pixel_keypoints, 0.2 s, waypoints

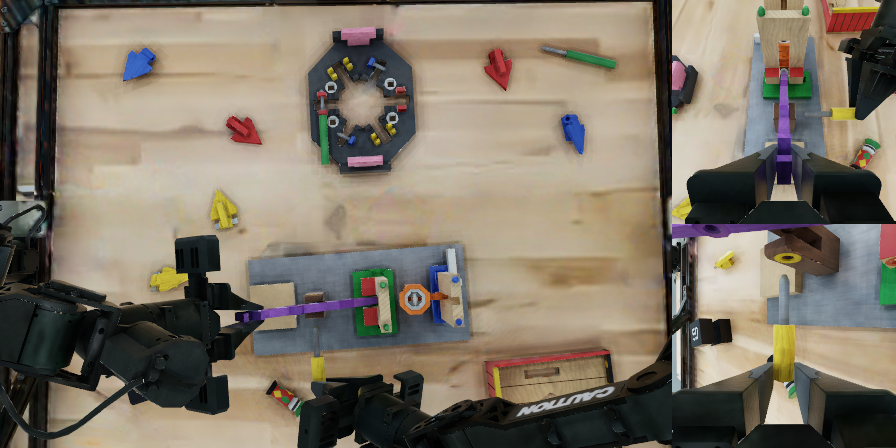R -15 203 788, -67 -18 72, 73 -4 68, 15. L -94 105 728, 67 -1 74, 7 100 -5, 10. Camera 870, -3 -5 -100

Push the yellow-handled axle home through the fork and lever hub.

R558799500483743507494738494 L333654503423647503423621502
